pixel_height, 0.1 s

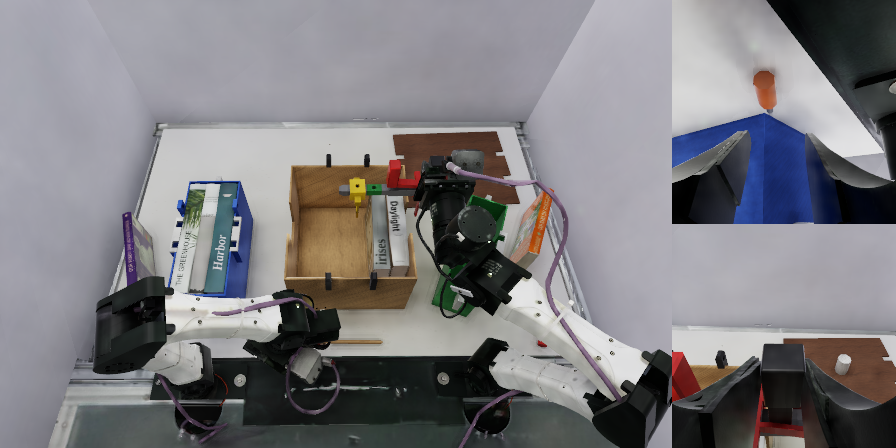R 184 584 474, -2 -13 99, 100 -1 2, 26. L -165 892 246, -26 96 12, -49 -2 -87, 43. Camera 944, 0 86 51, 100 0 0

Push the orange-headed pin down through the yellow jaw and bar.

R436165360500500500474 L264336035501499496499
